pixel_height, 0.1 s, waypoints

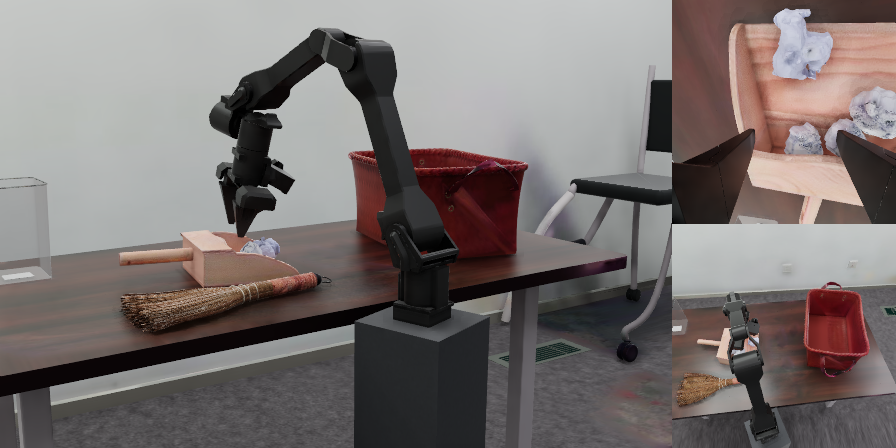R -179 257 1352, -23 97 10, 37 18 -91, 63. Camera 338, 0 19 98, 100 0 0

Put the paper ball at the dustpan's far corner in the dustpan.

R236223083499499500513
